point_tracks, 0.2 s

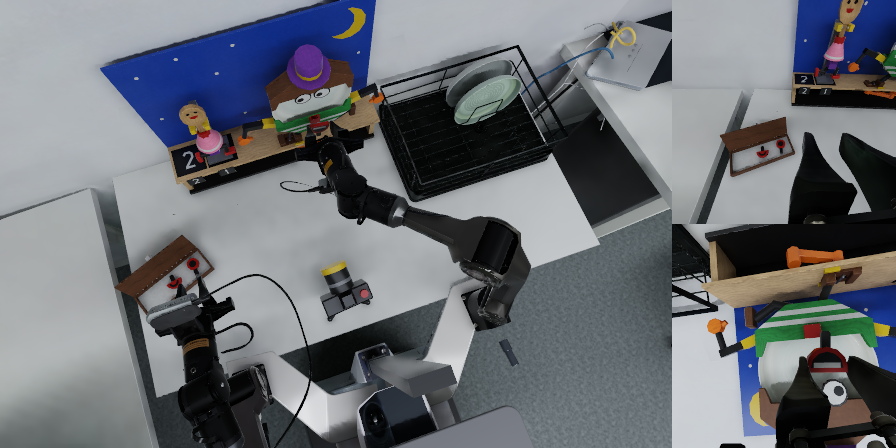R -34 -205 911, -28 -71 65, -96 22 -17, 43. L -280 123 814, -32 -67 67, 94 -34 11, 32. Camera 1080, 0 -28 -96
0: (336.1, 163.6, 0.833)
1: (334.5, 127.3, 0.917)
2: (306.6, 132.6, 0.906)
10: (198.5, 339.8, 0.734)
11: (205.3, 282.3, 0.817)
12: (179.3, 291.8, 0.812)

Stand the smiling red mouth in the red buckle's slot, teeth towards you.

0: (335.8, 155.6, 0.838)
1: (323.5, 119.0, 0.912)
2: (314.8, 121.4, 0.909)
10: (198.5, 339.8, 0.734)
11: (205.5, 282.2, 0.817)
12: (179.0, 291.9, 0.812)
